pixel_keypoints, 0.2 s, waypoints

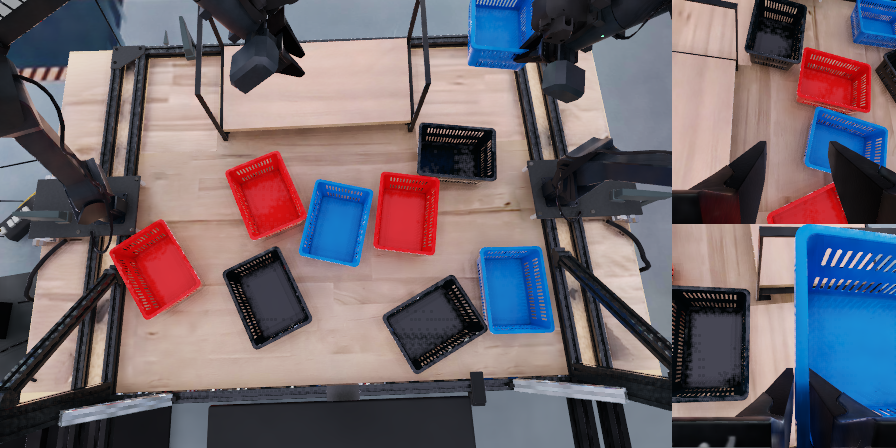R 298 -269 610, -46 4 89, 10 -99 9, 5. L -56 -228 532, 62 32 71, 3 90 -43, 33. Camera 765, -1 -25 -97

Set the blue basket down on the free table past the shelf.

R754213564680273554680256553 L390162500460280498461237502
